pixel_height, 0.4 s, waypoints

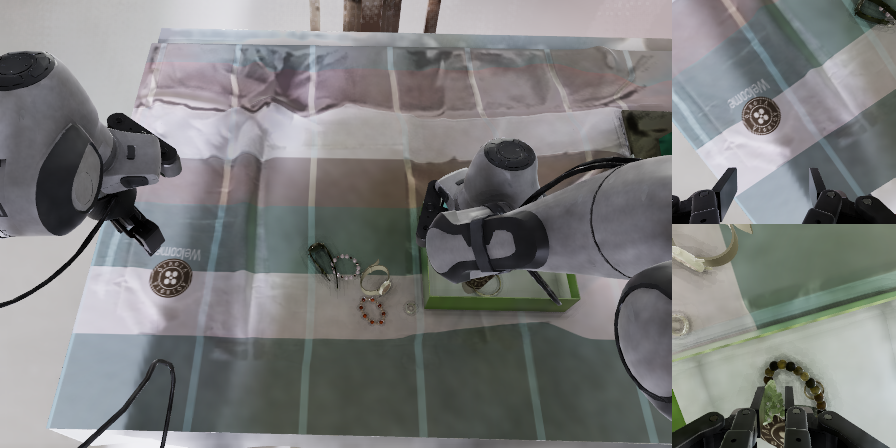R 233 920 417, -1 100 -2, 30 2 96, 19. L -305 708 365, 0 100 0, 80 0 -60, 63. Camera 964, 0 88 48, 100 0 0

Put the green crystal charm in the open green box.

R456260034502498500514 L138237255500500500499
